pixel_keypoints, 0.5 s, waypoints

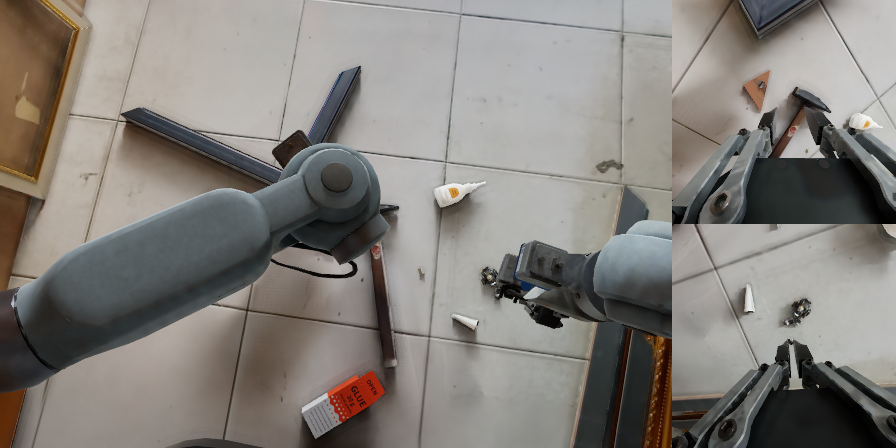R 291 113 672, 2 21 98, 34 -92 19, 8. L 20 -5 686, 9 7 99, 80 -60 -3, 38. Camera 737, -2 -21 -98

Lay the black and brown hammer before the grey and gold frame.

R722601501683618501687597500 L522489494548487490510504499
